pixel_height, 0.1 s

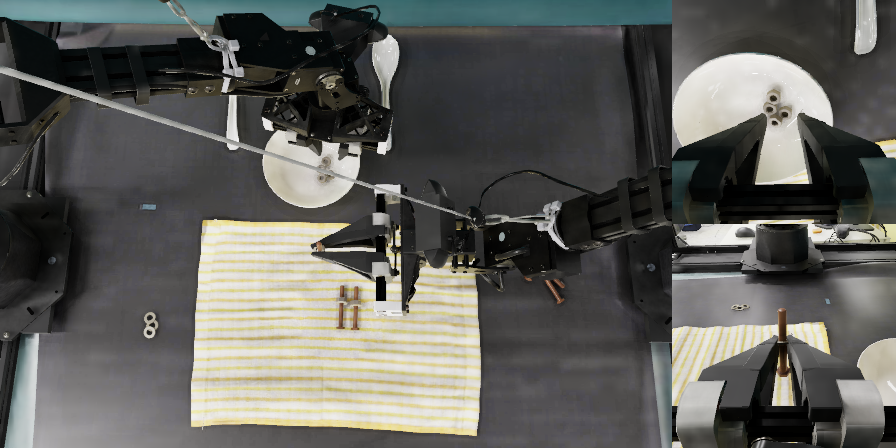R -19 695 165, -99 12 2, 2 1 100, 4. L -14 740 316, 2 100 -1, 97 -2 -23, 22. Camera 797, -1 96 27, 100 1 0

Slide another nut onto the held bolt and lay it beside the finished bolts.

R325250103500500500496 L327151048500497502499
